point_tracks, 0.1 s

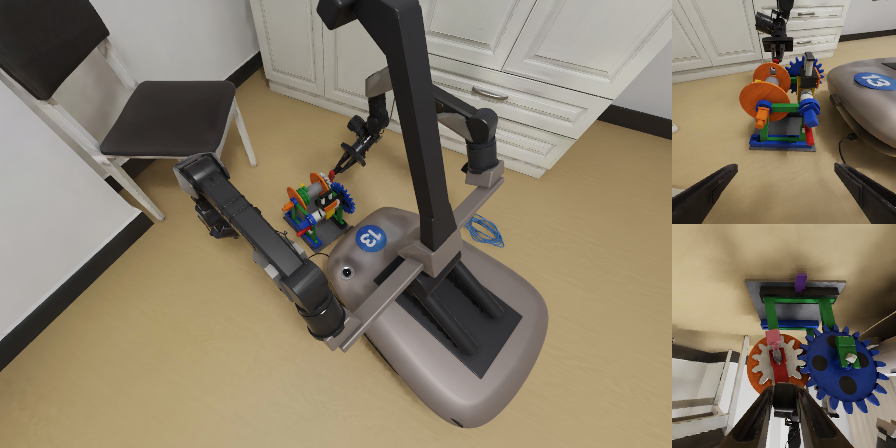R 16 -221 1123, -70 72 5, 65 66 -38, 20. L -233 5 964, 50 -4 86, 69 62 -38, 95. Camera 1061, 0 -53 -85
0: (361.2, 146.4, 1.117)
1: (336.7, 165.5, 1.130)
2: (343.3, 171.4, 1.115)
10: (239.5, 227.3, 0.860)
11: (278.1, 236.3, 0.942)
12: (257.7, 215.3, 0.985)

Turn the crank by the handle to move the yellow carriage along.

0: (362.7, 149.3, 1.119)
1: (340.1, 169.9, 1.128)
2: (343.4, 172.8, 1.120)
10: (239.5, 227.4, 0.860)
11: (278.0, 236.3, 0.942)
12: (257.7, 215.3, 0.986)
